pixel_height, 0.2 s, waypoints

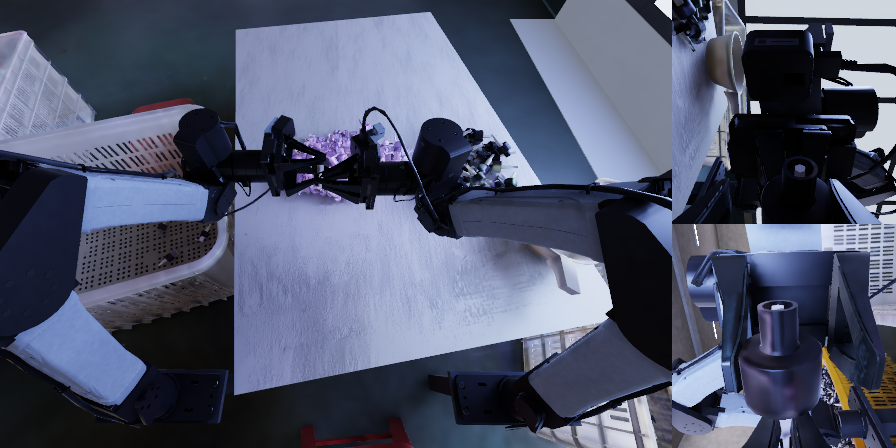R -22 365 275, -100 2 0, 2 100 -1, 8. L -31 373 309, 100 1 0, 1 -100 1, 46. Camera 572, 0 89 46, 100 0 0

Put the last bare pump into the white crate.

R350184198499505486492 L319167199500500500501
